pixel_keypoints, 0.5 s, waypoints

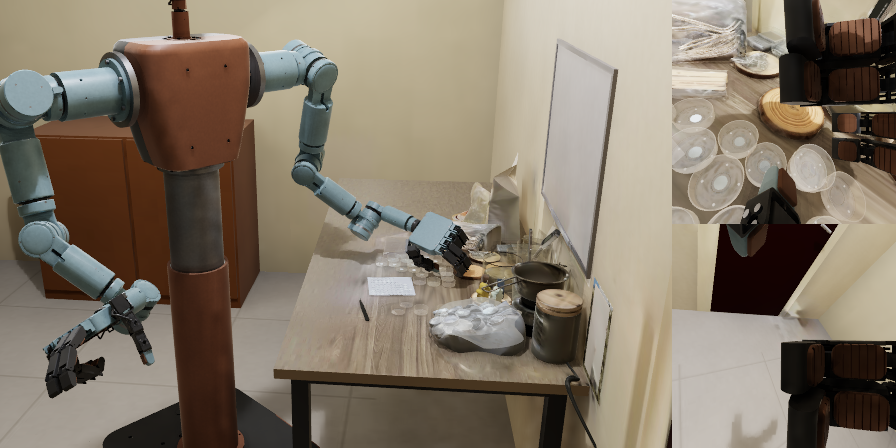R -377 259 1222, 63 77 -8, 57 -39 73, 144, tips -79 -43 124, -125 -203 92, -101 -217 86, -14 -82 62, 5 -92 53. L 318 125 2011, 35 65 68, 88 3 -48, 53, tips -73 72 109, -81 136 114, -58 147 113, -12 82 61, 8 91 52. Base. Head 49 46. Camera 840, 0 -94 -34

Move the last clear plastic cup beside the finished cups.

R241643500244764502317689499t500500500i500499499 L602518497627560495599558497t500500500i500500500m500500500r500500500l500500501 B500500500 E499500
